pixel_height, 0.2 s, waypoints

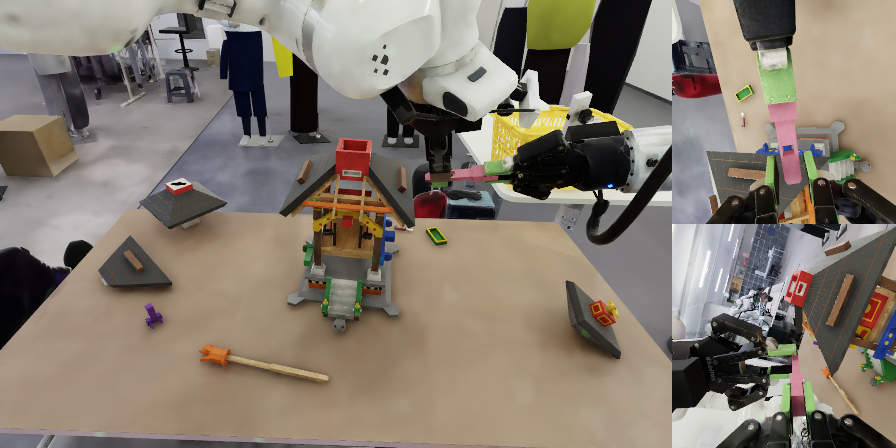R 242 251 502, -96 22 20, 28 89 37, 13. L 166 259 514, 28 89 36, -10 39 -91, 28. Camera 577, 1 57 82, 100 -2 0

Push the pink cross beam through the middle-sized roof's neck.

R493173326500500500487 L439169327500500500501
